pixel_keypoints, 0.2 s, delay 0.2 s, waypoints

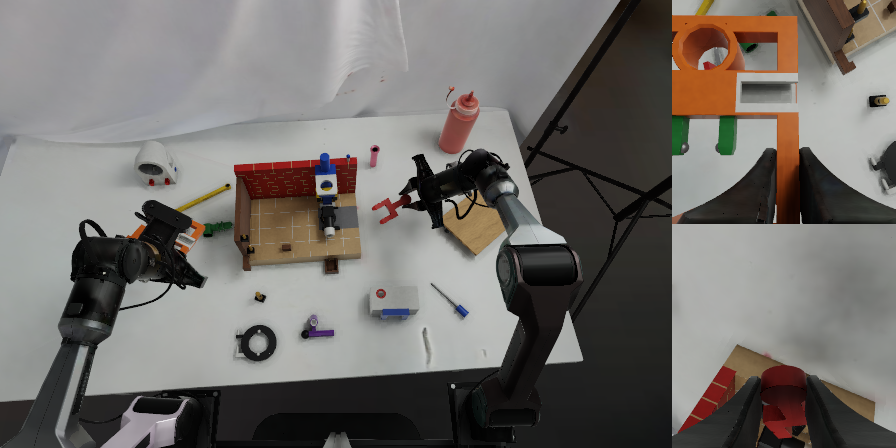R 166 -58 955, -51 20 84, 26 96 -7, 25. L -292 68 750, 0 10 99, 90 43 -5, 11. Camera 940, -1 -42 -91

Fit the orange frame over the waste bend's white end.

R605452475564467471568479477 L326546517352554515344542513
